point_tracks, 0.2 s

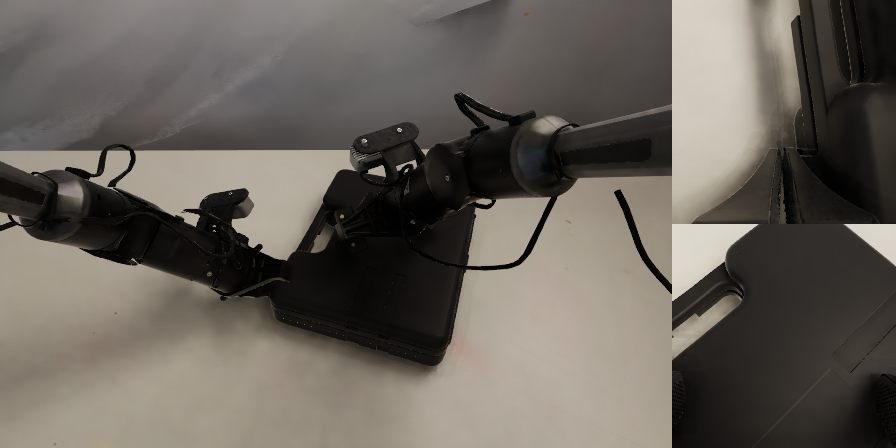R 60 -3 623, -26 21 94, 89 -32 32, 100. L -78 81 618, 57 36 73, 80 -6 -60, 0. Camera 492, -2 -73 -68
0: (419.8, 197.5, 0.510)
1: (340.9, 236.4, 0.604)
2: (419.1, 207.7, 0.642)
10: (205.0, 257.5, 0.530)
11: (281.9, 285.8, 0.612)
12: (270.8, 285.5, 0.624)

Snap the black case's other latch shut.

0: (423.6, 203.0, 0.509)
1: (345.4, 244.4, 0.603)
2: (423.5, 215.2, 0.641)
10: (211.5, 262.2, 0.529)
11: (288.4, 291.1, 0.609)
12: (277.3, 291.0, 0.621)
